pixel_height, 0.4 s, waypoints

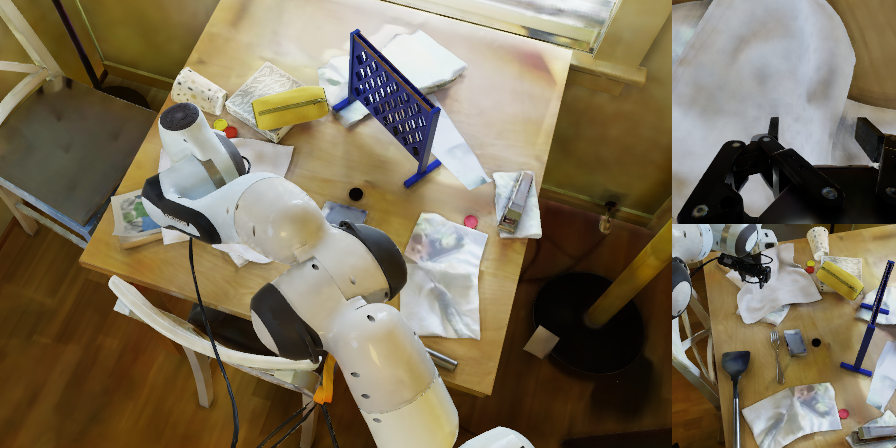R -258 1314 688, 1 100 -2, -84 0 -53, 67. Camera 1367, 0 89 45, 100 0 0

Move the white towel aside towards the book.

R212212049502500502501
